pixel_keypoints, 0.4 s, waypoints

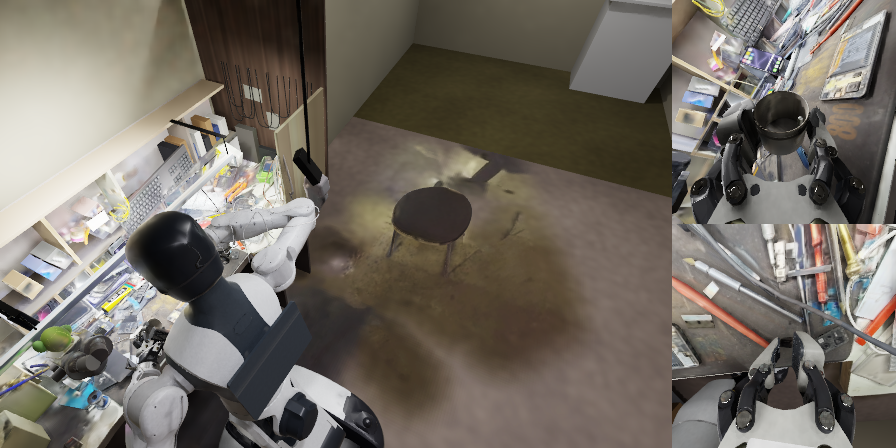R -485 154 1565, -22 53 82, 55 -63 55, 15. L -653 368 1306, -25 -67 70, 66 41 63, 59. Camera 1293, 0 -67 -74

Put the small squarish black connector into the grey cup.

R386540489386566489389561484 L314701500327658497308651503
